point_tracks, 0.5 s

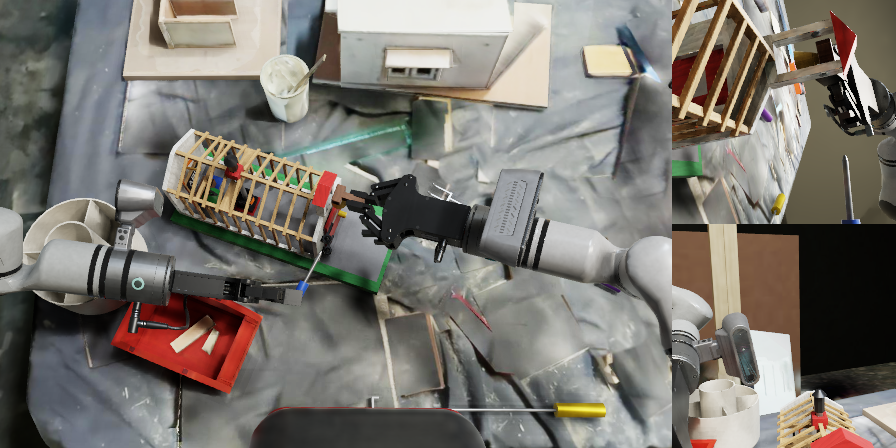R 27 -27 734, -91 -23 35, 35 -89 31, 8. L -52 83 704, 97 15 16, 18 -10 -98, 10. Camera 853, -1 -32 -95
0: (456.2, 225.1, 0.692)
1: (354.3, 212.0, 0.730)
2: (362.1, 191.7, 0.739)
10: (184.6, 282.6, 0.684)
11: (292.4, 297.1, 0.689)
12: (289.6, 296.7, 0.718)

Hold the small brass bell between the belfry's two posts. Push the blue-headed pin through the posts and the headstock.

0: (456.4, 225.1, 0.692)
1: (355.6, 209.2, 0.731)
2: (361.2, 194.5, 0.738)
10: (181.5, 277.4, 0.682)
11: (289.7, 286.7, 0.696)
12: (287.4, 287.7, 0.715)
